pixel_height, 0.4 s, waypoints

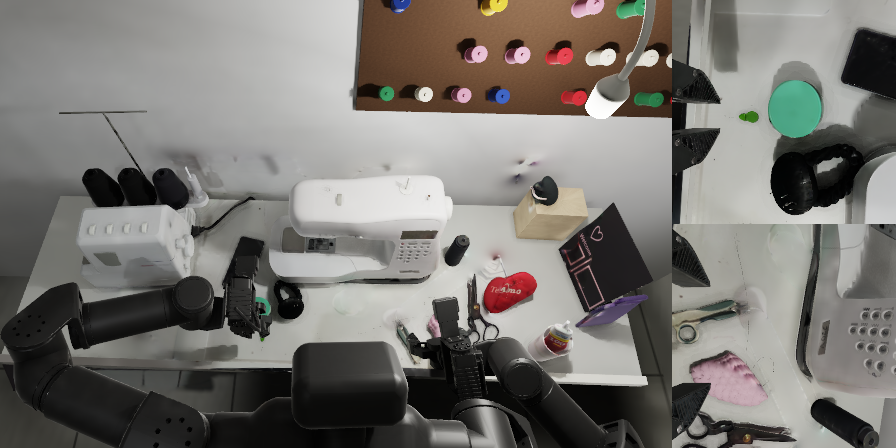R 246 1099 274, -6 87 50, 98 -4 17, 86. L -179 1139 285, 0 100 0, 100 0 5, 25. Camera 1243, 1 89 46, 100 -1 0

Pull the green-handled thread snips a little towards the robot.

R428333123490492497482 L256332103
